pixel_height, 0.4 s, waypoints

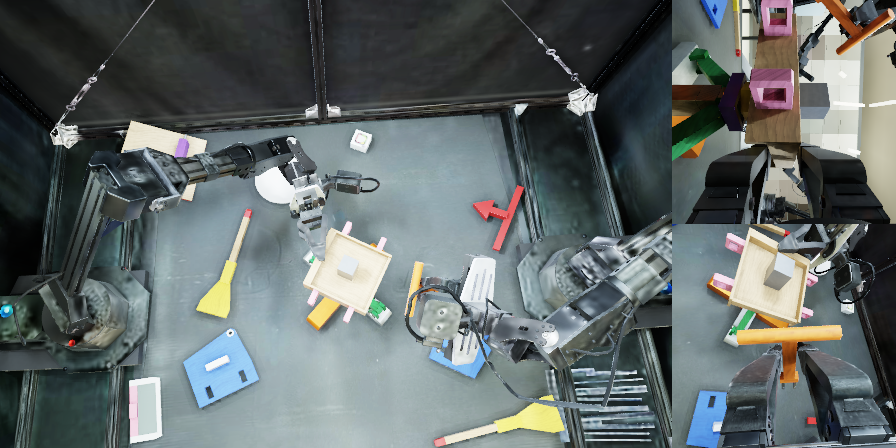R 127 739 143, -58 69 44, 18 -43 89, 13. L -35 829 218, 34 2 -94, 2 -100 -2, 19. Camera 981, -1 95 32, 100 1 0

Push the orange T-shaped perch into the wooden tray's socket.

R424289242500500500487 L322257150500500499481
